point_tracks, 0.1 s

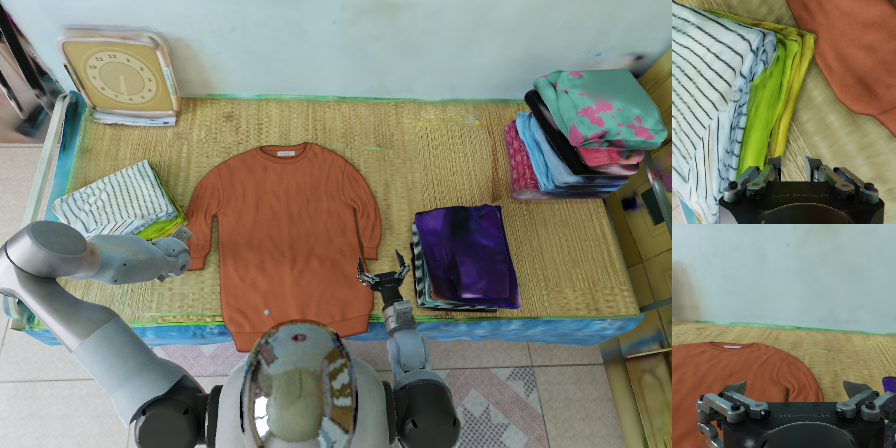R 115 78 1233, -20 -76 62, 98 -16 12, 103. L -554 83 1313, -51 1 86, 64 67 37, 26. Camera 1318, 6 -40 -91
0: (388.5, 287.9, 1.159)
1: (355.5, 255.4, 1.225)
2: (397.9, 247.9, 1.240)
10: (157.9, 253.6, 1.209)
11: (157.7, 256.7, 1.321)
12: (145.5, 246.8, 1.304)

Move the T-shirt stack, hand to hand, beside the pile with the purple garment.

10: (156.7, 252.7, 1.211)
11: (156.4, 255.9, 1.323)
12: (144.2, 245.9, 1.305)
